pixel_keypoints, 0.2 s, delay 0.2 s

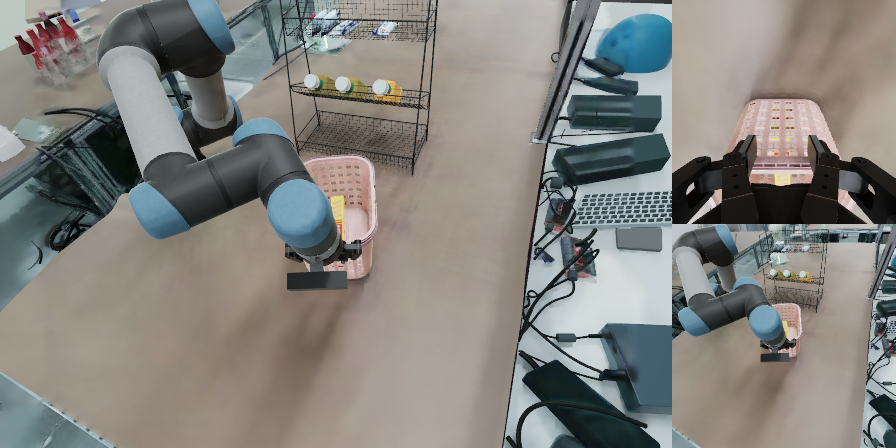R -14 66 722, 11 29 95, -99 5 10, 46. Camera 763, -11 -66 -75

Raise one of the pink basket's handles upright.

R486531537513550531477553532
